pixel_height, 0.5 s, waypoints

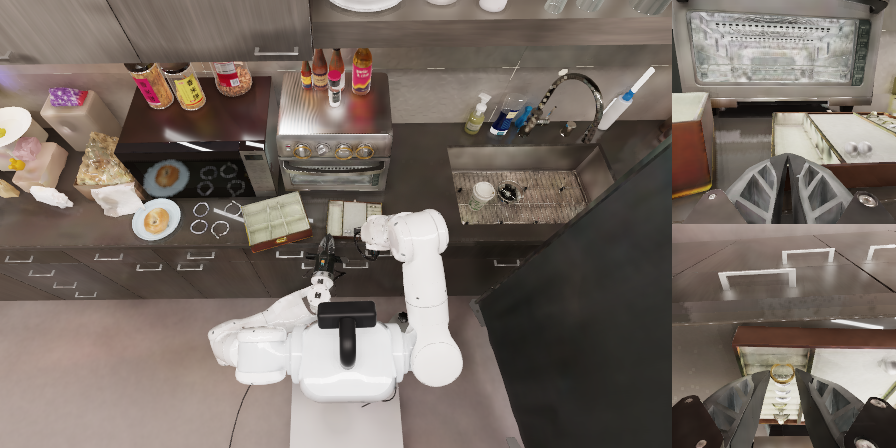R 129 1215 609, 2 88 48, -100 0 4, 21. L -36 1224 589, 12 6 99, 99 0 -12, 0. Camera 1253, -1 88 47, 100 1 0

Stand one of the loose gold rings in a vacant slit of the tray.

R373232033500500500513 L329237029500498500500
